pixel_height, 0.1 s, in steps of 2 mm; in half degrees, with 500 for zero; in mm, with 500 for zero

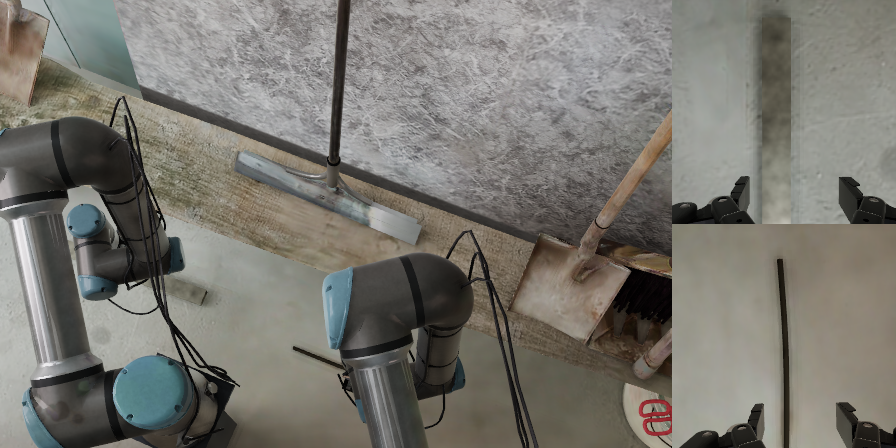R 48 1864 344, 0 100 0, -34 0 -94, 61. L -521 1861 593, -1 100 0, -34 0 -94, 74. Camera 1994, 0 94 35, 100 0 0

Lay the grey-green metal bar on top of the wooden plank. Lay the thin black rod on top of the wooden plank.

R359370031500500500517 L129267034500500500501
